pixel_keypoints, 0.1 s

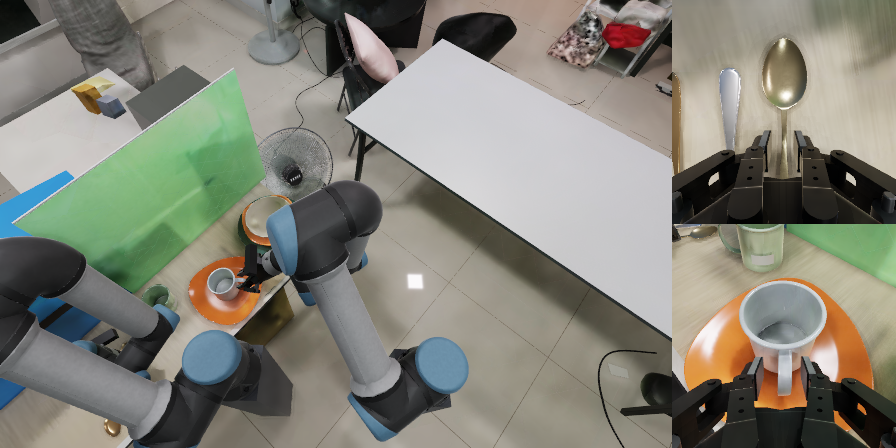R -301 179 1221, -71 39 59, -8 -87 48, 34. L -610 431 1135, -5 43 90, 82 -50 29, 22. Camera 1229, 1 -49 -87

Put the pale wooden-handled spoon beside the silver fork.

R434559481412592480412563484 L272707472301705477282721473
